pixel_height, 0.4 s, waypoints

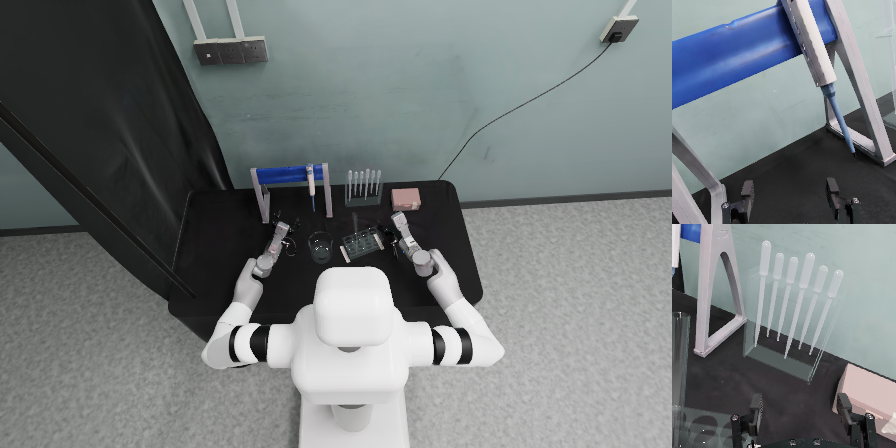R 176 1179 746, -37 26 89, 88 -20 43, 70. L -224 1214 780, 26 9 96, 91 30 -28, 70. Camera 1322, -2 85 52, 100 2 0

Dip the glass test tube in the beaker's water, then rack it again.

R366227199460491512500
